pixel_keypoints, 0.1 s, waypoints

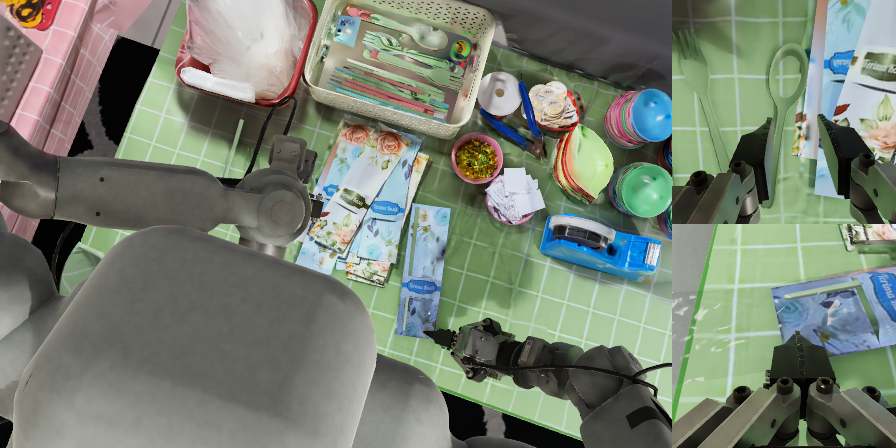R 141 167 1478, -70 -15 70, 34 -93 14, 0. L -59 -32 1449, 5 -2 100, 97 22 -5, 28. Camera 1495, 0 -15 -99

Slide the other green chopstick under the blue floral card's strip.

R655693501590674501594655501 L419442502444449502416440502
